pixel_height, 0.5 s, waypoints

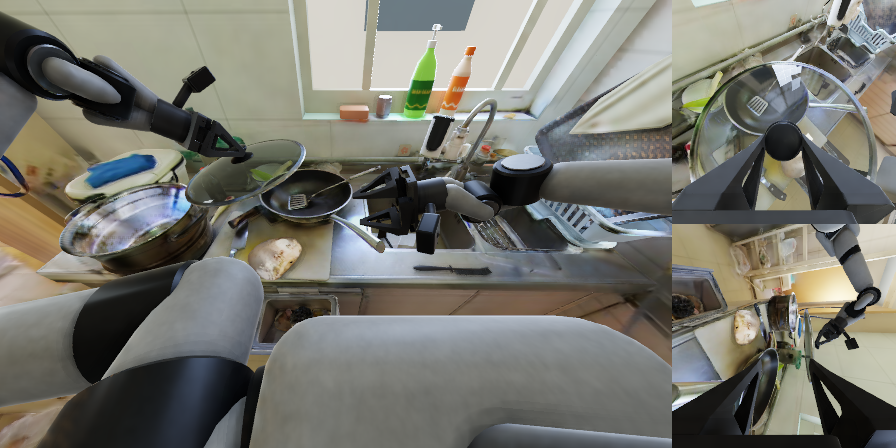R 48 230 263, -96 29 5, -28 -95 11, 58. L -225 183 410, 58 66 47, 71 -14 -69, 42. Base. Camera 501, 0 72 70, 100 0 0

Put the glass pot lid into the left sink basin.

R378164302518507540502 L285157305496505502490 B500500500
